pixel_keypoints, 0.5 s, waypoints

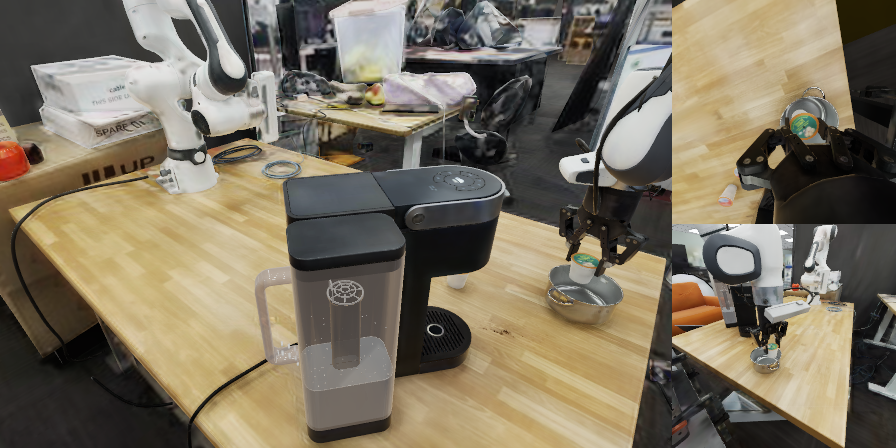R 472 74 710, 2 86 52, 49 44 -75, 51. Camera 515, -2 -87 -50

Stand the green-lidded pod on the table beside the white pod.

R773446465742530445759542486
